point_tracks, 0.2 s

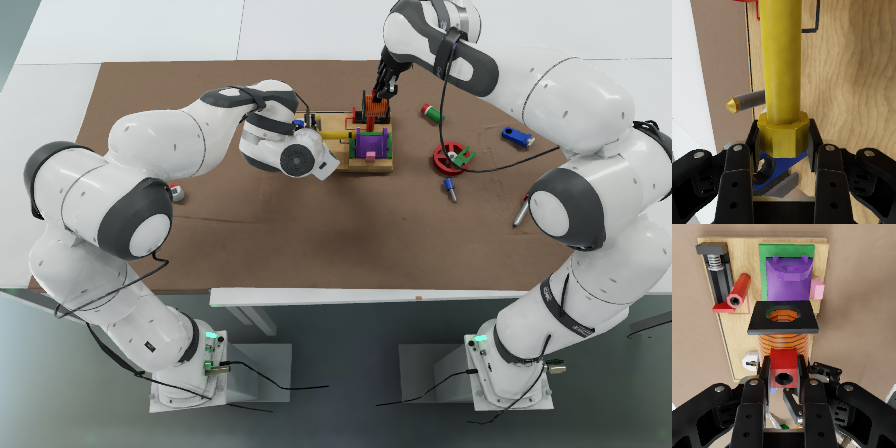R 103 -322 1030, -28 41 87, -2 90 -43, 23. L -65 -249 1171, 4 -34 94, 0 94 35, 37. Camera 1049, -2 -42 -91
0: (397.1, 57.5, 0.926)
1: (377.2, 87.6, 1.040)
2: (377.7, 101.0, 1.021)
10: (308.6, 142.6, 1.059)
11: (313.1, 145.9, 1.181)
12: (312.8, 125.5, 1.162)

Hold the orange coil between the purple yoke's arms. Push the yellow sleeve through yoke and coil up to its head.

0: (394.2, 71.0, 0.943)
1: (374.6, 102.0, 1.052)
2: (374.7, 108.3, 1.043)
10: (307.2, 142.9, 1.055)
11: (311.7, 139.5, 1.171)
12: (311.5, 132.3, 1.164)
